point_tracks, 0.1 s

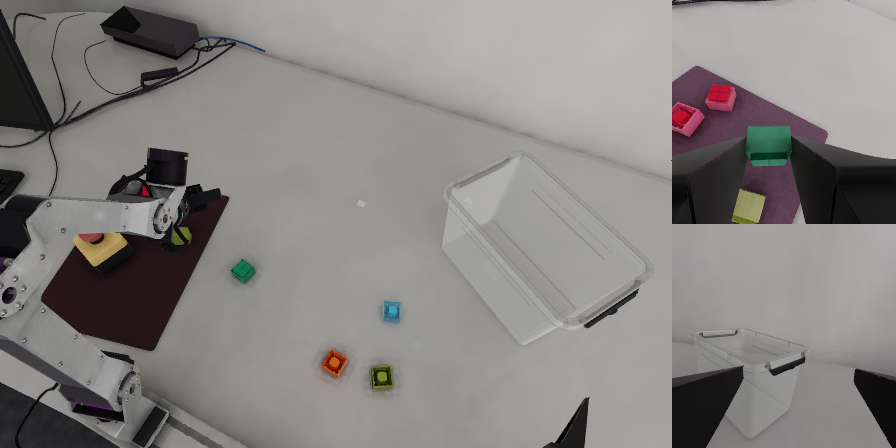R 323 222 461, 43 -74 51, 90 29 -33, 89. L -302 -46 812, -21 -16 96, 95 -26 17, 31. Camera 729, 0 -56 -83
0: (620.9, 550.4, 0.400)
1: (575.9, 404.4, 0.479)
2: (687.9, 448.9, 0.443)
10: (169.9, 207.5, 0.696)
11: (193.6, 196.9, 0.816)
12: (166.9, 203.4, 0.808)

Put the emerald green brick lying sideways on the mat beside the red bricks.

10: (164.8, 202.0, 0.740)
11: (175.6, 195.8, 0.856)
12: (165.8, 199.0, 0.851)
